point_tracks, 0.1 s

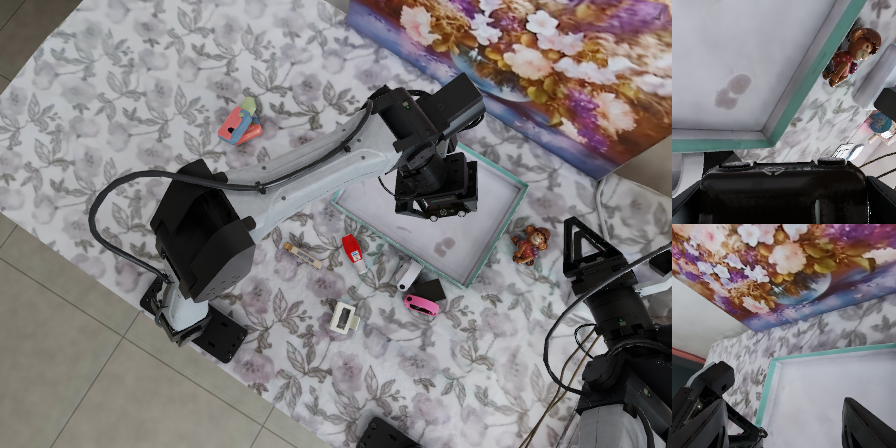R 335 13 552, -15 -87 47, 63 28 72, 58. L 178 -26 641, 51 47 71, 84 -13 -52, 76. Camera 769, -1 -19 -98
0: (622.0, 318.9, 0.495)
1: (573.6, 225.5, 0.524)
2: (584.5, 240.5, 0.580)
10: (420.2, 164.0, 0.556)
11: (478.6, 202.7, 0.616)
12: (418.9, 212.1, 0.666)

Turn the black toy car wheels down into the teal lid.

0: (657.0, 327.0, 0.468)
1: (612.5, 226.4, 0.509)
2: (624.8, 249.7, 0.558)
10: (423.1, 176.3, 0.569)
11: (458.1, 207.3, 0.657)
12: (424.8, 205.8, 0.683)
